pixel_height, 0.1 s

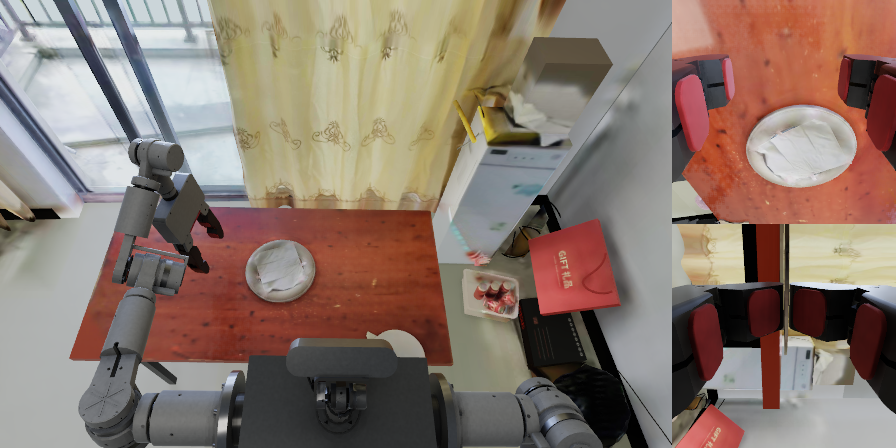R 235 1290 312, -11 0 99, 0 -100 0, 2. L -382 1172 671, 14 99 -2, 24 -1 97, 106. Camera 1295, 2 83 56, 100 -2 0

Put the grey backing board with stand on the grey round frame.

R404375011500500500498 L210252121500500500500
